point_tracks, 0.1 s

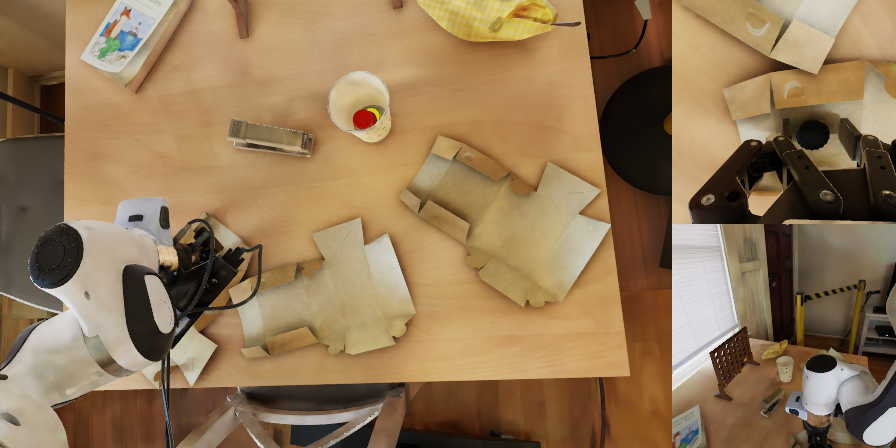R -210 75 908, 24 12 96, -65 76 6, 49. Camera 848, -24 -12 -96
0: (167.9, 266.4, 0.792)
1: (220.4, 254.0, 0.906)
2: (193.4, 286.0, 0.910)

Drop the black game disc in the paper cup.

0: (169.6, 264.2, 0.801)
1: (220.6, 253.3, 0.914)
2: (195.6, 282.9, 0.919)
